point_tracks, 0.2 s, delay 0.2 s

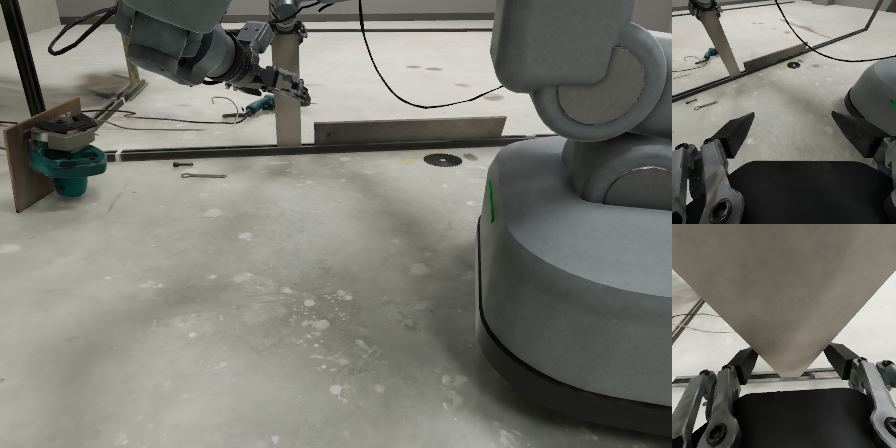R -154 -546 1483, -10 10 99, 99 -5 10, 83. L -89 -220 855, 41 9 91, 88 22 -42, 101. Camera 576, 0 -88 -47
0: (284.8, 23.4, 1.365)
1: (267.9, 43.7, 1.478)
2: (302.0, 43.5, 1.489)
10: (245.5, 72.5, 0.746)
11: (315.1, 101.6, 0.830)
12: (257.0, 94.0, 0.880)

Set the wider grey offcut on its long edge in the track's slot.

0: (284.6, 25.6, 1.364)
1: (264.7, 46.1, 1.476)
2: (305.1, 45.6, 1.488)
10: (245.5, 72.6, 0.746)
11: (315.3, 101.8, 0.830)
12: (256.7, 94.1, 0.880)
